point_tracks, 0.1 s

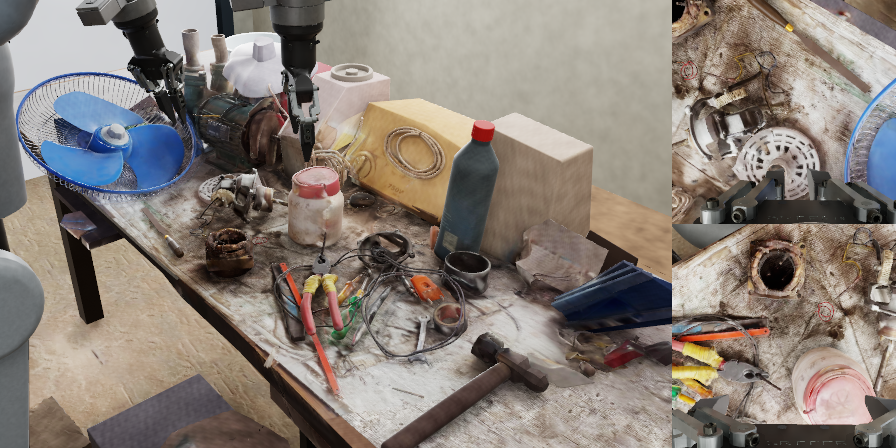R -52 -114 1069, 0 86 50, -20 -49 85, 102. L -265 -177 1203, 22 76 61, -91 -6 41, 19. Camera 627, 0 -86 -51
0: (299.0, 69.2, 1.008)
1: (308.2, 164.9, 1.017)
2: (295.0, 131.7, 1.120)
10: (151.1, 53.2, 1.130)
11: (168.7, 118.3, 1.211)
12: (187.6, 118.3, 1.195)

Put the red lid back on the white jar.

done
